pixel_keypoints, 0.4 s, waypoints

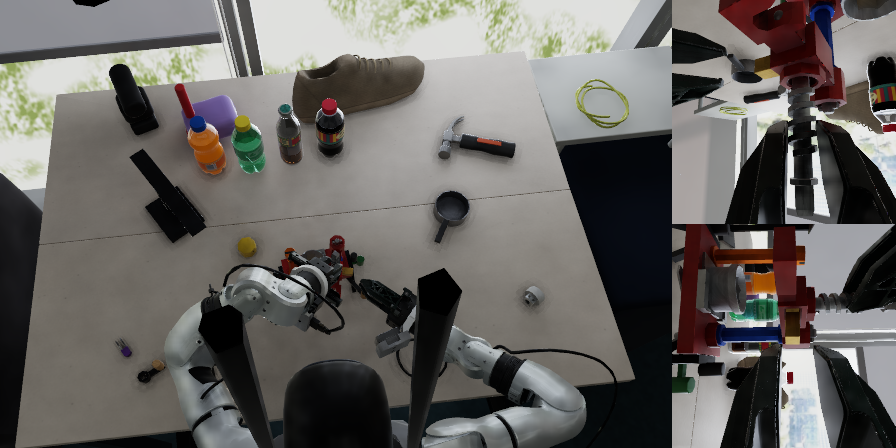R 53 109 944, -81 -53 27, 0 -45 -89, 17. L -5 69 912, 39 -25 89, -84 -50 23, 15. Camera 1047, -1 -44 -90

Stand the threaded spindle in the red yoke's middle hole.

R587651500529597497530588502 L466600507492557504502565508
